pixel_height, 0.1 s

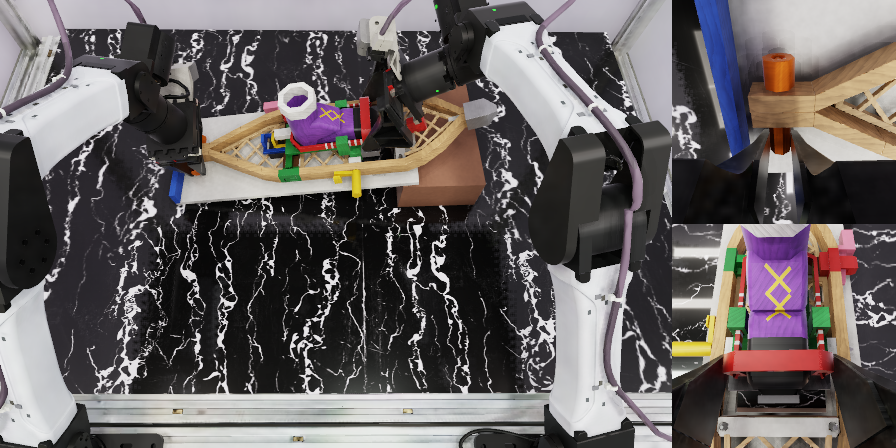R 57 601 480, -85 52 -1, -2 -1 100, 82. L -222 691 452, 18 94 30, 98 -19 -2, 15. Camera 724, 1 89 45, 100 -1 0

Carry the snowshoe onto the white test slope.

R366123110498500500487 L195166032500500499485
